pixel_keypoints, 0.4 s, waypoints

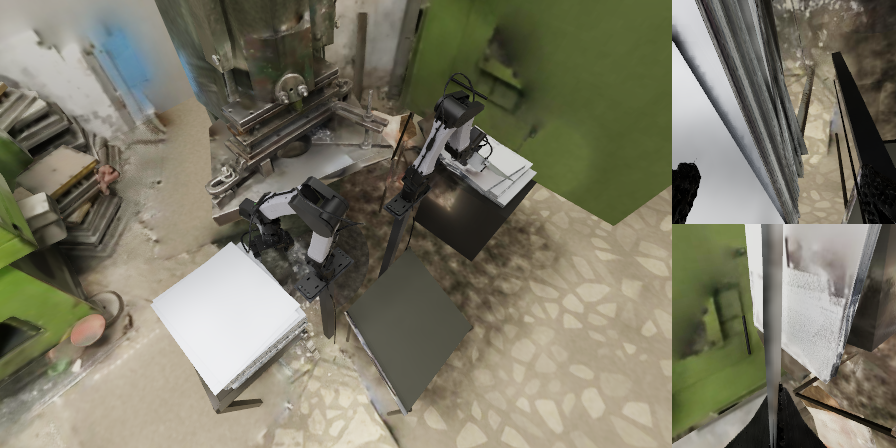R 589 -312 1408, 52 -16 84, -52 71 46, 1. L -221 108 1125, -9 67 73, 88 -30 38, 93. Camera 1358, 0 -53 -85

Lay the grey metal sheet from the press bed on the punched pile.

R635381517643373508642376505 L429530497441552507412577478
